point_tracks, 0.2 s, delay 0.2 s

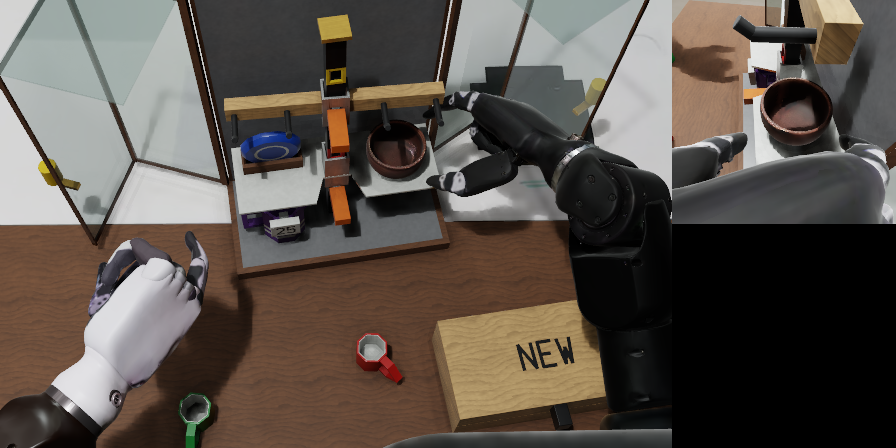R 100 -75 851, -86 23 45, -3 -92 40, 68, tips -27 78 166, -27 164 170, -36 102 114, -47 103 106, -63 105 95. L -177 31 756, -34 -58 74, 92 -37 14, 69, tips 14 93 156, 12 178 152, 27 113 100, 43 111 100, 65 111 101. Camera 858, 0 -46 -89
0: (546.3, 119.2, 0.797)
1: (436.2, 190.1, 0.834)
2: (429.6, 115.2, 0.869)
3: (-0.027, 0.078, 0.166)
4: (-0.027, 0.164, 0.170)
5: (-0.036, 0.102, 0.114)
6: (-0.047, 0.103, 0.106)
7: (-0.063, 0.105, 0.095)
10: (168.0, 347.8, 0.667)
11: (188.6, 240.3, 0.762)
12: (96.9, 276.3, 0.750)
13: (0.014, 0.093, 0.156)
14: (0.012, 0.178, 0.152)
15: (0.027, 0.113, 0.100)
16: (0.043, 0.111, 0.100)
17: (0.065, 0.111, 0.101)

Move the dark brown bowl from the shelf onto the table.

0: (526.0, 119.1, 0.801)
1: (417.1, 192.3, 0.835)
2: (410.7, 112.5, 0.873)
4: (-0.027, 0.163, 0.170)
10: (168.4, 347.8, 0.667)
11: (191.1, 239.5, 0.763)
12: (94.6, 277.5, 0.750)
14: (0.012, 0.177, 0.152)
